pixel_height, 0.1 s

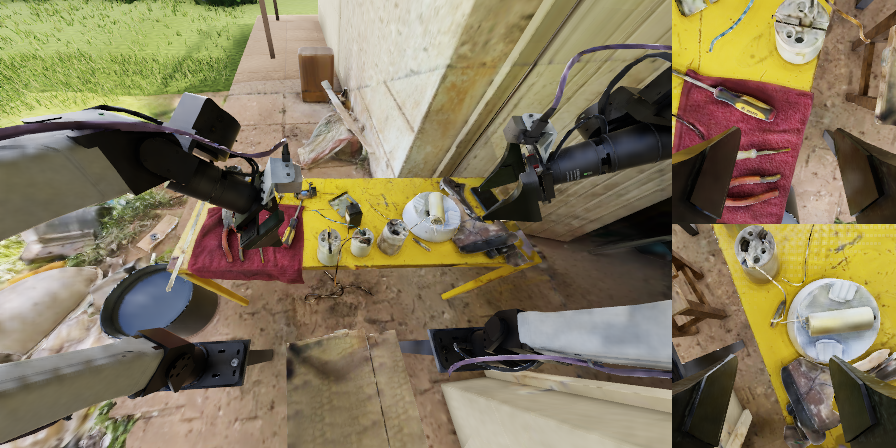R 328 299 261, -67 71 21, 32 2 95, 83. L -120 345 221, 62 77 15, 23 0 -97, 83. Camera 515, 2 84 55, 100 -2 0

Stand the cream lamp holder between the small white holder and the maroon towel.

R487199216500500500499 L260228178497505505501
